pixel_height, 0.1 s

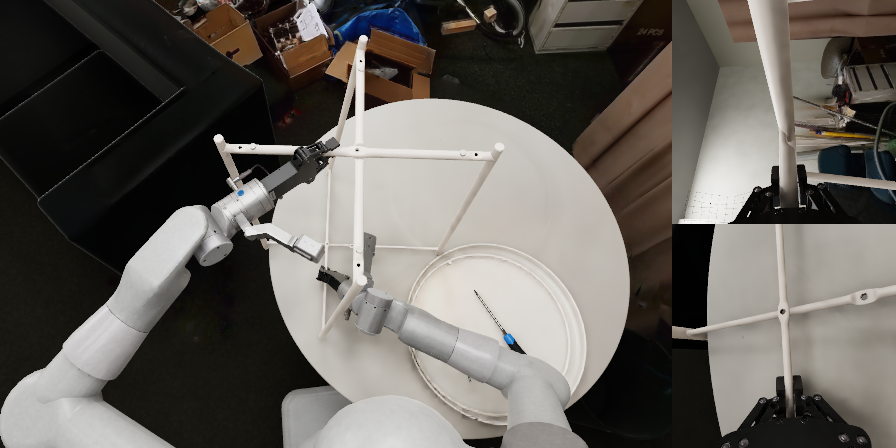R -29 1082 328, -42 70 57, 84 54 -4, 7. L -9 626 406, 80 -5 60, 2 100 5, 16. Camera 1113, 0 92 39, 100 0 0

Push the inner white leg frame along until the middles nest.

R327270029500501498493 L331149486499500501514
